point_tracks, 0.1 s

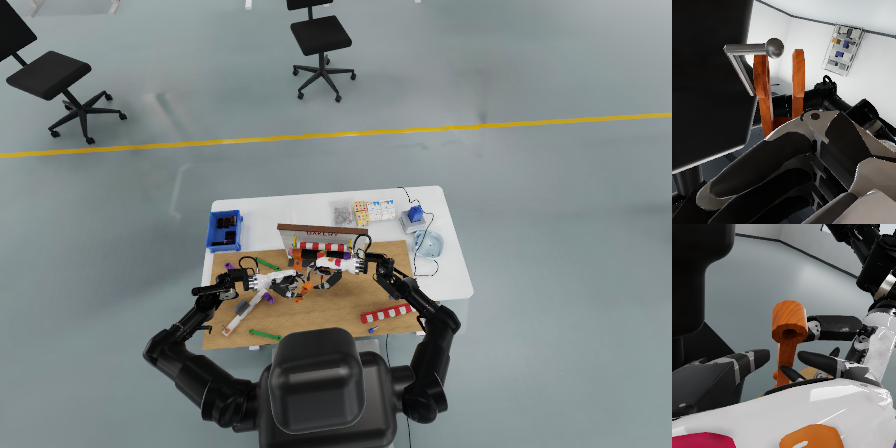R -82 201 1009, -67 72 -15, -74 -67 7, 21, tips -25 122 188, -26 166 195, -32 130 140, -50 131 137, -69 135 136. L -108 230 1023, 82 48 -31, 56 -56 61, 23, tips 25 125 189, 26 170 194, 33 132 138, 50 134 137, 68 137 134. Camera 1314, 0 -49 -87
0: (335.6, 257.7, 1.027)
1: (315.8, 288.8, 1.008)
2: (306.7, 280.2, 1.010)
3: (-0.025, 0.122, 0.188)
4: (-0.026, 0.166, 0.195)
5: (-0.032, 0.130, 0.140)
6: (-0.050, 0.131, 0.137)
7: (-0.069, 0.135, 0.136)
10: (276.6, 273.5, 1.061)
11: (307.7, 287.9, 1.036)
12: (299.6, 296.9, 1.010)
13: (0.025, 0.125, 0.189)
14: (0.026, 0.170, 0.194)
15: (0.033, 0.132, 0.138)
16: (0.050, 0.134, 0.137)
17: (0.068, 0.137, 0.134)

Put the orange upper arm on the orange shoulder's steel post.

0: (345.6, 256.8, 1.031)
1: (325.3, 287.5, 1.011)
2: (315.3, 277.2, 1.014)
3: (-0.024, 0.123, 0.188)
4: (-0.026, 0.165, 0.195)
10: (276.2, 273.5, 1.061)
11: (305.5, 289.2, 1.029)
12: (301.9, 293.4, 1.016)
